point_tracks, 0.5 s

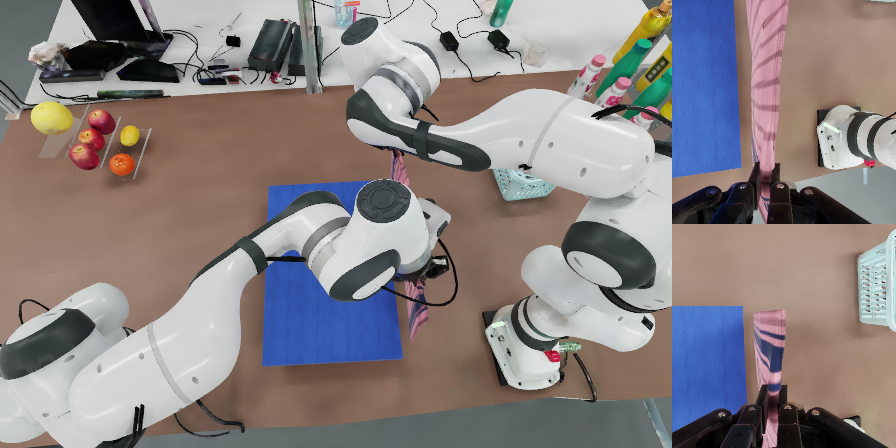R 151 -179 948, 32 42 85, 95 -19 -26, 12. L 169 114 799, 32 42 85, 95 -18 -27, 12. Camera 1134, -2 -45 -89
0: (388.1, 118.6, 0.846)
1: (391.8, 152.0, 0.952)
2: (404.7, 148.9, 0.944)
10: (409.2, 259.6, 0.697)
11: (426.3, 278.3, 0.794)
12: (410.9, 280.5, 0.803)

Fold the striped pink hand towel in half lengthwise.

0: (345.5, 131.5, 0.878)
1: (356.1, 161.9, 0.983)
2: (363.9, 160.0, 0.978)
10: (357.2, 269.3, 0.729)
11: (377.3, 286.4, 0.828)
12: (368.2, 287.7, 0.834)
